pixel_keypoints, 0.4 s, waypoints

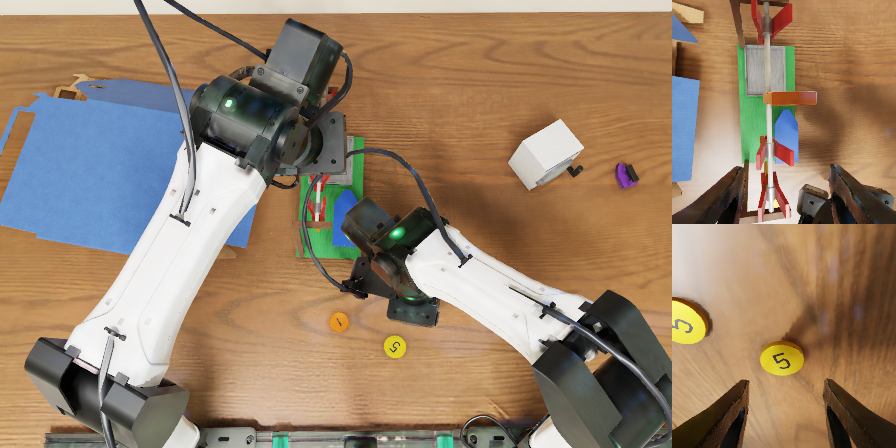R 127 114 843, 20 36 91, 22 -92 32, 44. L -23 -90 698, 21 -3 98, 98 -1 -21, 50. Camera 883, 0 -32 -95

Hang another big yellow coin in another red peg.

R579590518585651513592595512 L454377500511391499453394501
